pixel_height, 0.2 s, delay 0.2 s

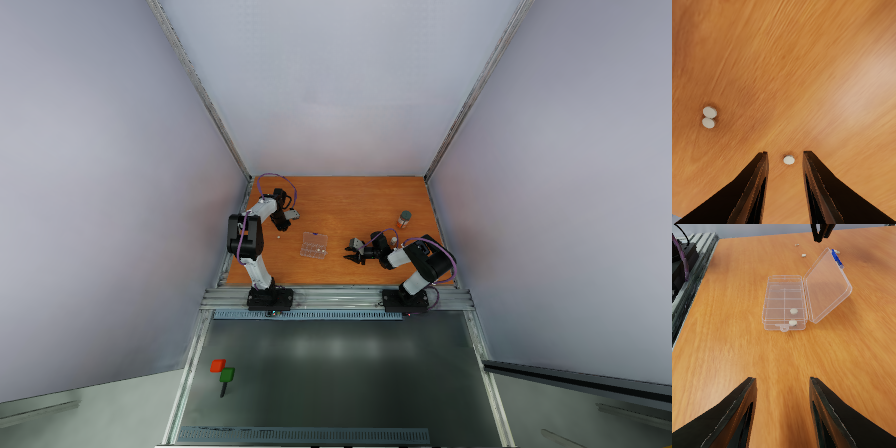R 51 907 364, -90 42 15, 17 2 98, 36. L -277 906 508, -3 100 4, 59 5 -80, 25. Camera 967, 0 86 50, 100 0 0

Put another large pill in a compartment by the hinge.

R347253060500500500501 L279222048501521499501
